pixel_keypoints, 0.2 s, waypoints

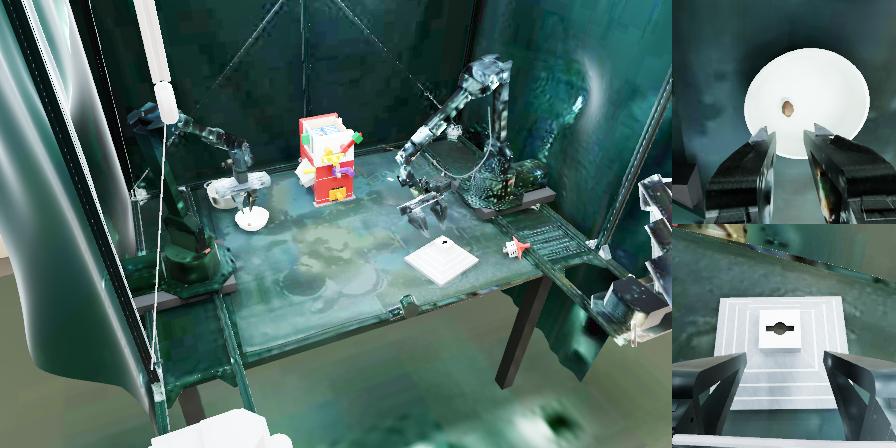R 269 14 1342, 44 90 1, -78 39 -49, 55. L -263 -44 1455, -1 78 62, 88 -29 38, 20. Camera 936, 0 -78 -62

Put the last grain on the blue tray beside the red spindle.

R579448500609499501588517498 L408430503420477504404484501
